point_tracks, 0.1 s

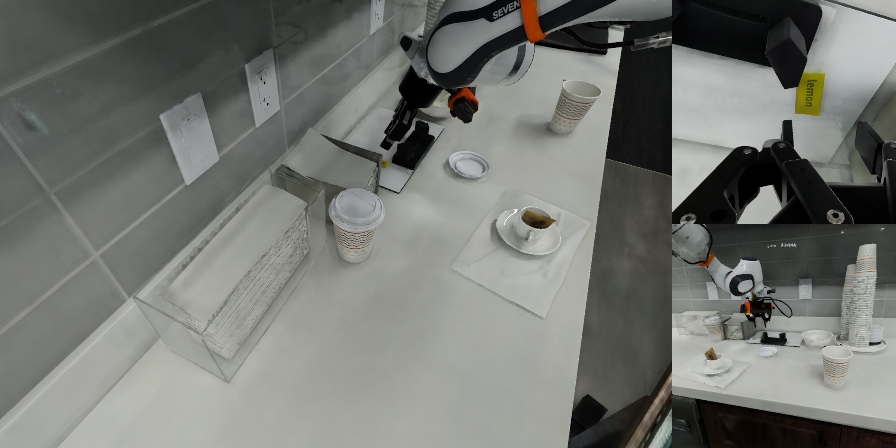R 117 -190 837, -36 55 75, -27 71 -65, 49. Camera 576, 1 -67 -74
0: (417.3, 94.1, 0.747)
1: (391.5, 129.5, 0.859)
2: (385.9, 146.9, 0.815)

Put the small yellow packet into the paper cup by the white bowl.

0: (415.8, 93.5, 0.749)
1: (390.3, 128.8, 0.861)
2: (384.7, 146.4, 0.817)
